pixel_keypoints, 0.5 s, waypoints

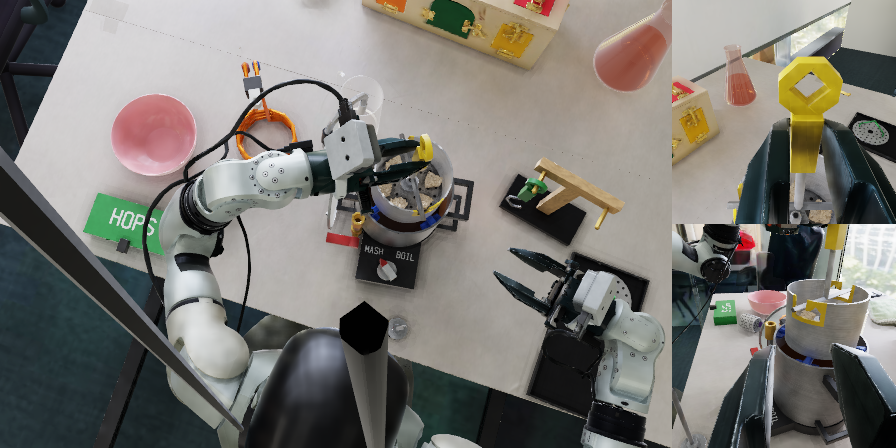R 214 51 729, -86 -49 10, 50 -85 17, 29. L 95 -79 685, 97 -19 16, 22 96 -19, 16. Camera 936, 0 -20 -98

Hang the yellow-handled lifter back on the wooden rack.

R761636500663589500683534501 L480422484584406486580382482
